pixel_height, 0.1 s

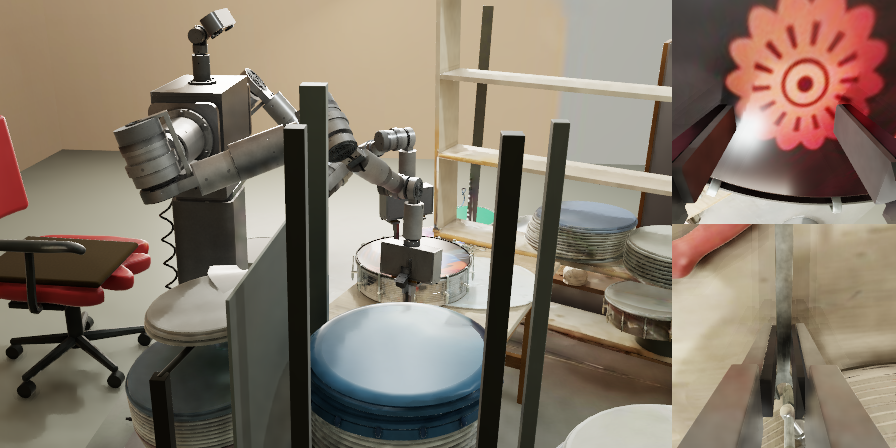R 183 826 1666, -3 99 -10, -82 3 58, 6. L 202 764 1960, 1 100 -2, -92 1 -39, 52. Camera 861, 0 34 94, 100 0 0

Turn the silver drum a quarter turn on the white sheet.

R408303035500510500496 L406240097500500500499
